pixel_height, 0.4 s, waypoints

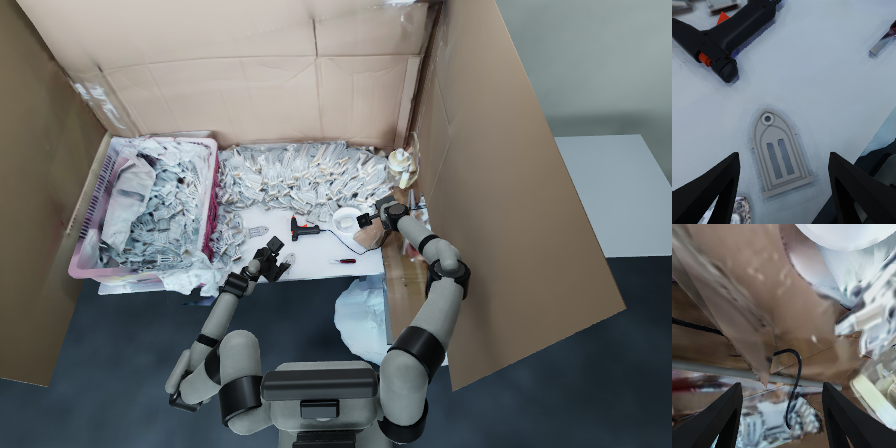R 160 1125 687, 6 94 35, -32 -31 89, 50. L -208 1164 540, 51 69 51, 71 0 -71, 57. Camera 1228, -2 86 51, 100 2 0

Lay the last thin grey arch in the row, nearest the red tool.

R388217103500500500501 L257234045477521532531
